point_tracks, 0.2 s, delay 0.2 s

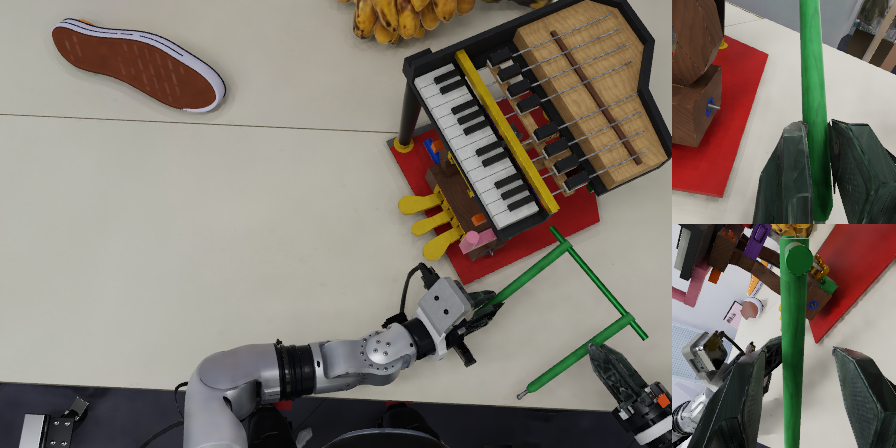R 317 153 809, -51 -76 40, 51 11 85, 38. L 206 99 871, 88 -36 31, 47 74 -48, 12. Camera 933, 0 -31 -95
0: (669.5, 439.8, 0.761)
1: (594.9, 352.3, 0.785)
2: (603.2, 349.9, 0.834)
10: (416.6, 339.1, 0.834)
11: (501.9, 310.5, 0.863)
12: (487.3, 290.9, 0.879)

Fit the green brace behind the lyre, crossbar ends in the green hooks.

0: (663.6, 433.0, 0.764)
1: (589.7, 346.3, 0.789)
2: (597.3, 344.1, 0.834)
10: (416.4, 339.0, 0.834)
11: (498.9, 306.8, 0.866)
12: (489.9, 294.6, 0.876)
